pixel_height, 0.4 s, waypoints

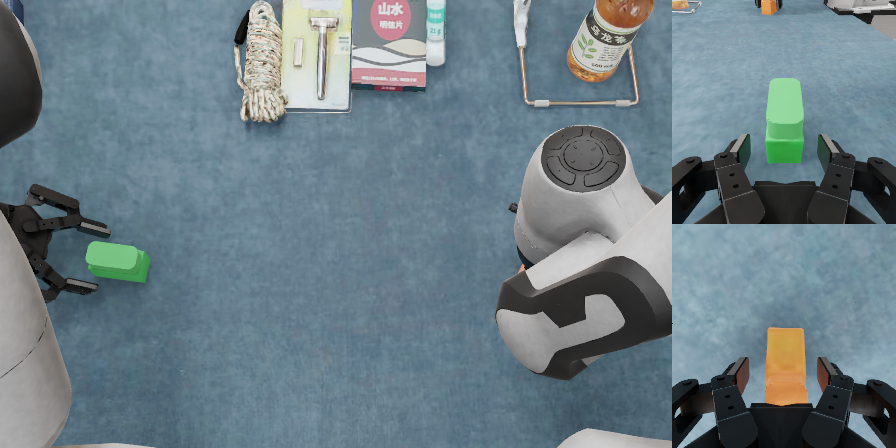R 247 976 249, 12 99 -7, -48 0 -88, 60. L -296 976 275, 86 50 -12, -14 0 -99, 60. Camera 1001, 0 95 31, 100 0 0

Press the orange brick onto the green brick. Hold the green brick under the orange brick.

R541281025500501500500 L091258028500499500500
